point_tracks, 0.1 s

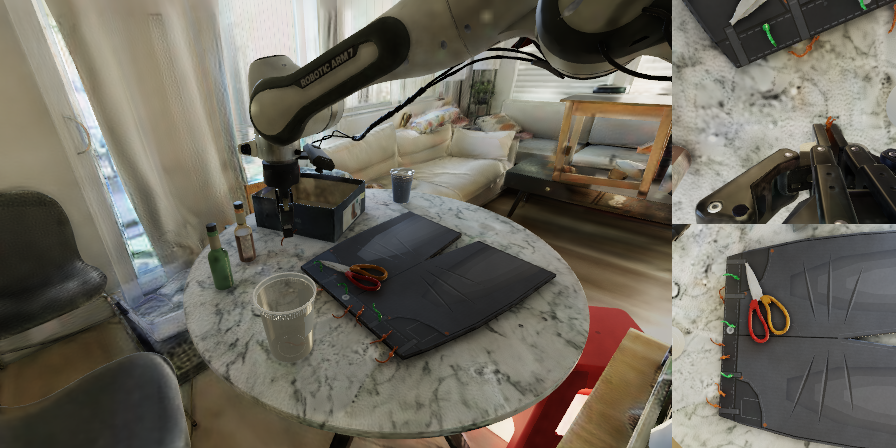R -108 16 731, 3 90 44, 22 42 -88, 7. Camera 515, -3 -89 -45
0: (282.2, 180.0, 0.678)
1: (287.4, 228.6, 0.743)
2: (288.5, 233.8, 0.719)

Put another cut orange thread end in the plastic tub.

0: (283.7, 180.4, 0.631)
1: (289.1, 232.7, 0.693)
2: (290.7, 237.0, 0.676)
